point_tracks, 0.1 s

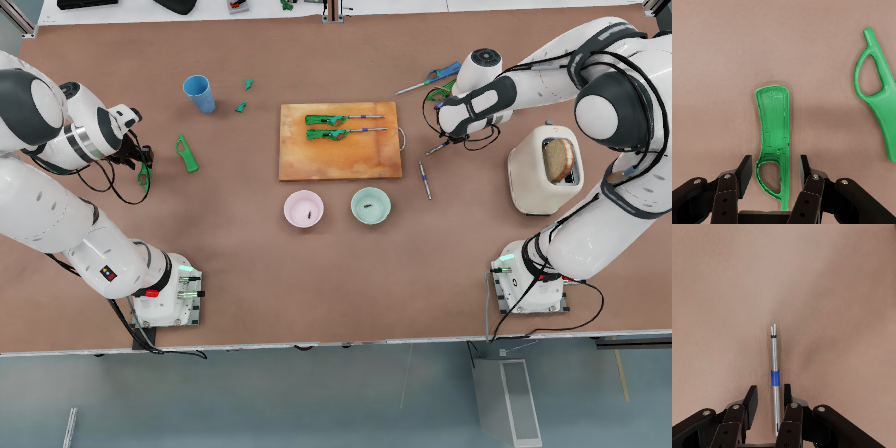R 356 -280 1208, 2 33 94, 50 81 -30, 30. L -623 -187 1189, 1 33 94, 100 -5 0, 51. Camera 1098, -1 -33 -94
0: (456.4, 115.4, 1.095)
1: (441.2, 132.3, 1.216)
2: (450.3, 143.7, 1.201)
10: (120.3, 145.6, 1.076)
11: (152.4, 164.9, 1.190)
12: (130.2, 166.1, 1.189)

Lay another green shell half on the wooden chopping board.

0: (456.4, 115.4, 1.095)
1: (441.2, 132.2, 1.215)
2: (450.3, 143.7, 1.201)
10: (120.6, 144.6, 1.077)
11: (152.7, 164.1, 1.190)
12: (130.5, 165.0, 1.190)
